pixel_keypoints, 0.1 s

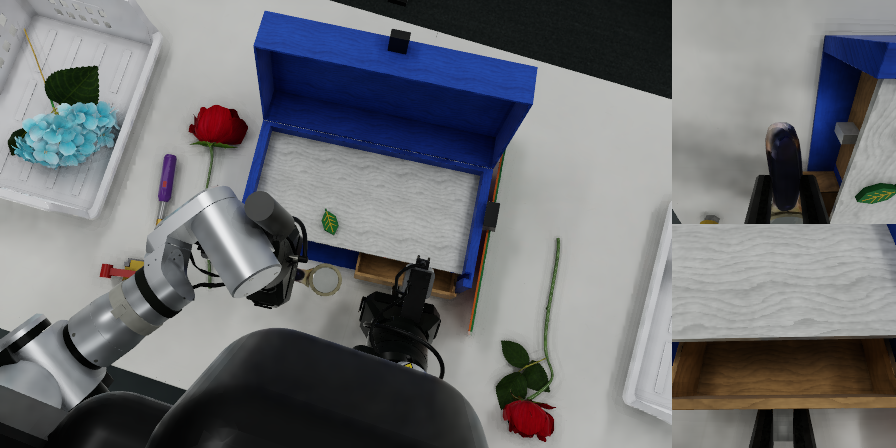R 106 117 1033, 15 -49 86, 97 22 -4, 14. L -78 71 968, 17 23 96, 22 -96 19, 21. Camera 1071, 0 -19 -98

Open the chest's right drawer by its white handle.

R558696497554618497571625497 L427549500450560498448579502
